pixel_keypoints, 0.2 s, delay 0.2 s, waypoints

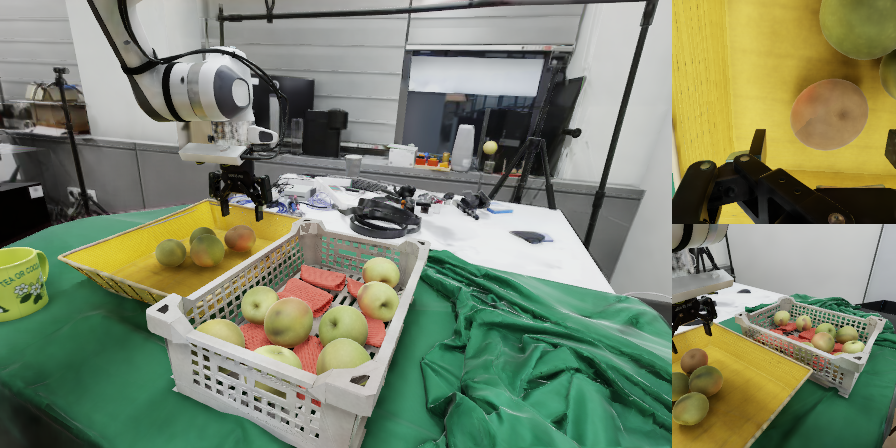R -216 -12 756, -1 94 35, -94 -13 31, 88. Camera 357, 5 -94 -34

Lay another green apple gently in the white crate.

R402417511426499508384488510
